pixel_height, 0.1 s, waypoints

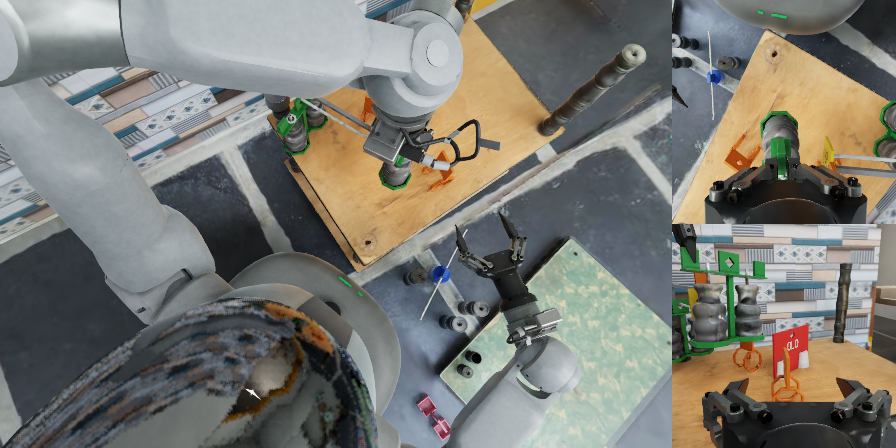R 300 758 174, -28 17 94, 96 1 28, 97. L 113 614 267, 14 98 12, -88 6 47, 8. Camera 1257, 0 98 21, 100 0 0

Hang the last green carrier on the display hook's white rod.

R478220499500500500500 L385166587502503502492
